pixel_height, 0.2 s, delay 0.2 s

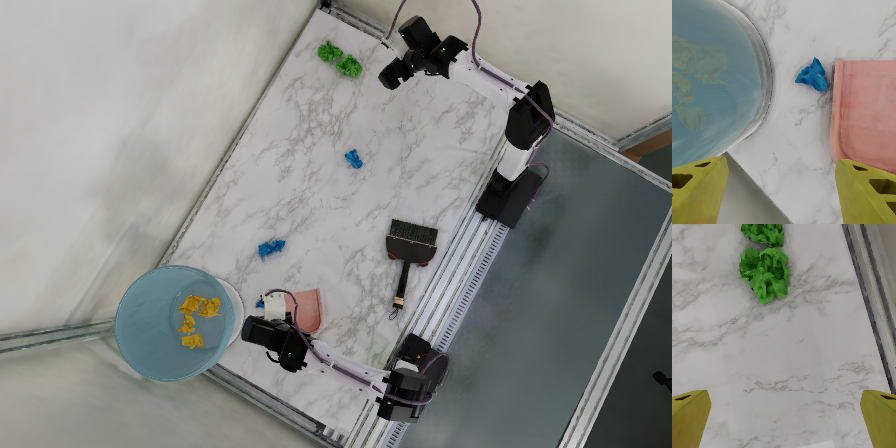R 162 1195 615, -35 87 34, 69 0 73, 88. L -188 1211 -91, -42 89 17, 90 41 13, 59. Camera 1344, 0 99 14, 100 0 0

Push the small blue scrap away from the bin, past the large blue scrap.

R394066149500500500501 L267317089491511495501
